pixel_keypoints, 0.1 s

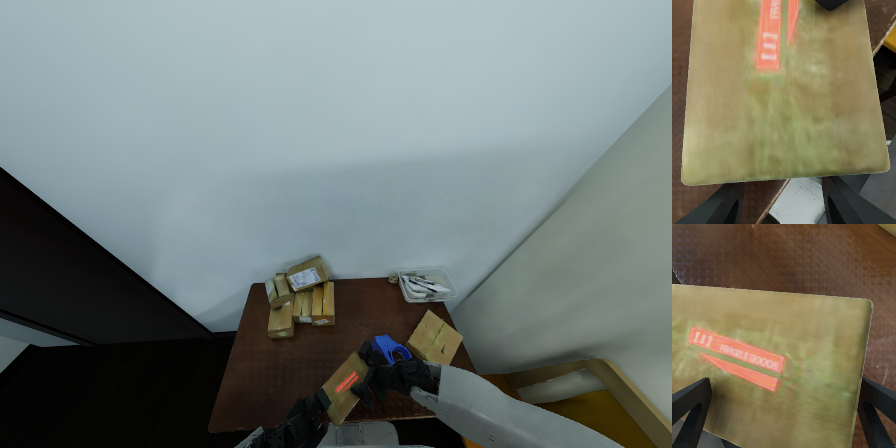R 79 491 605, -65 46 61, 55 -27 79, 89. L -40 562 559, 53 34 78, 63 46 -63, 47. Base. Camera 932, 0 -74 -67

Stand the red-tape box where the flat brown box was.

R555716509517737515531697501 L460795511495788503480749513 B500500500
